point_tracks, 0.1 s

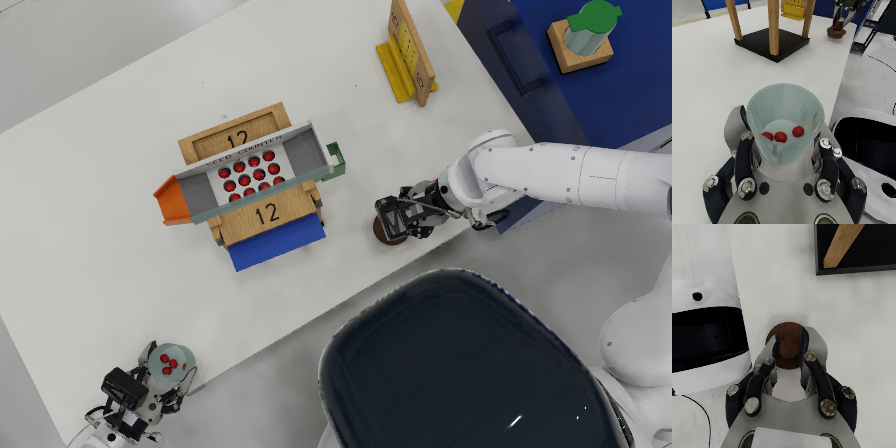R 98 1 1292, -63 37 68, -33 -92 19, 28. L -274 231 1258, 54 -77 34, 84 52 -15, 75. Camera 1314, 0 -19 -98
0: (441.2, 197.9, 1.210)
1: (396.2, 237.2, 1.288)
2: (386.9, 212.2, 1.297)
10: (131.8, 418.7, 1.217)
11: (198.7, 373.9, 1.250)
12: (154.3, 343.4, 1.265)

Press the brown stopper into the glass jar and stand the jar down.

0: (442.6, 193.3, 1.187)
1: (393.7, 225.9, 1.267)
2: (389.7, 215.2, 1.271)
10: (131.8, 418.7, 1.217)
11: (189.3, 367.4, 1.253)
12: (163.4, 349.7, 1.262)
